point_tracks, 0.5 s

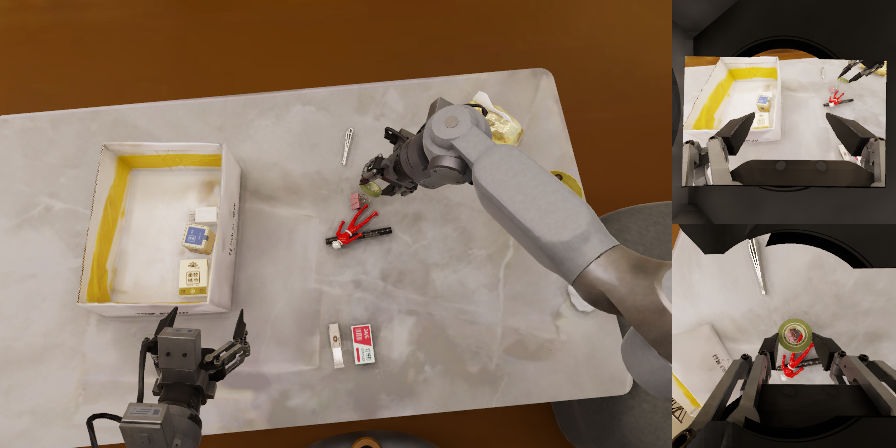R 72 -73 954, -34 16 93, 88 40 25, 47. L -189 128 720, 4 -61 79, 100 4 -2, 98. Camera 955, 0 -29 -96
0: (400.5, 171.0, 0.842)
1: (357.7, 180.1, 0.945)
2: (386.8, 194.1, 0.962)
10: (187.1, 378.9, 0.625)
11: (249.1, 311.0, 0.719)
12: (170.2, 307.9, 0.721)

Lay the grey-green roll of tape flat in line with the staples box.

0: (410.4, 194.2, 0.824)
1: (368.1, 199.4, 0.928)
2: (393.3, 207.8, 0.945)
